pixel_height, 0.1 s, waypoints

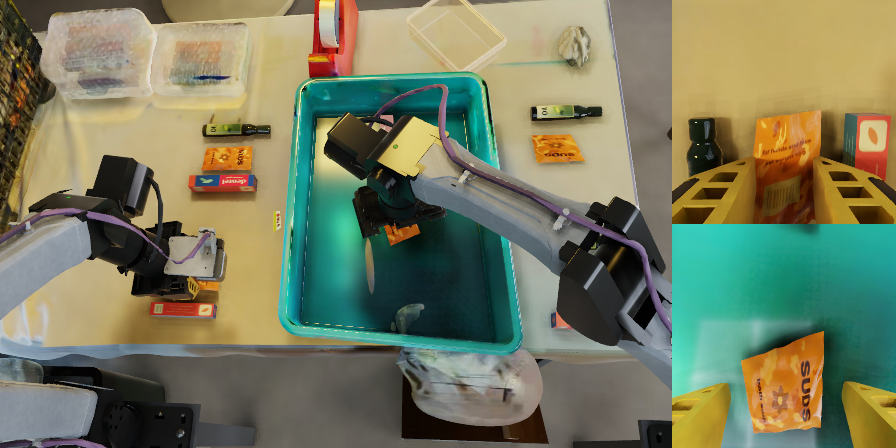R -2 829 319, -2 99 10, 97 0 24, 68. L -309 821 237, 32 95 -2, -5 -1 -100, 30. Camera 846, -11 93 35, 99 12 0

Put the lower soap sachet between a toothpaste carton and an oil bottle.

R399217015500497501501 L194275024500499500497
